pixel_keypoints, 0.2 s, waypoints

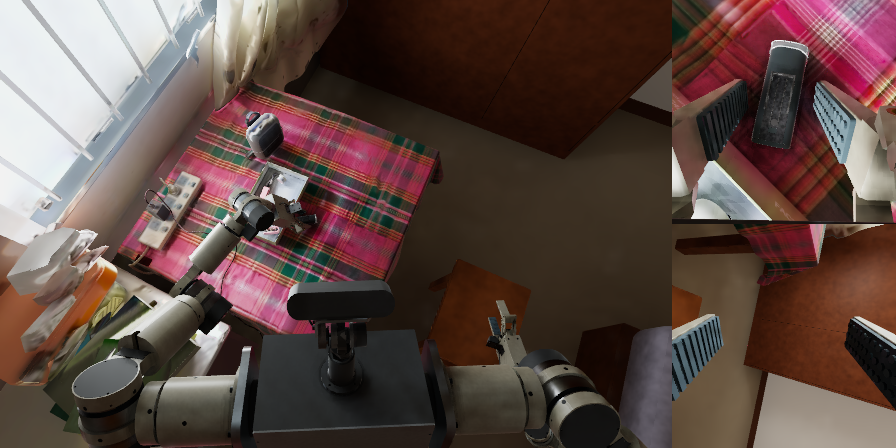R 447 239 1146, -3 -72 69, -1 -69 -73, 76. L -102 -15 1316, 47 15 87, 33 88 -33, 46. Camera 1248, 1 -36 -93

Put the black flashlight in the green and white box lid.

L447483502472504503467482501
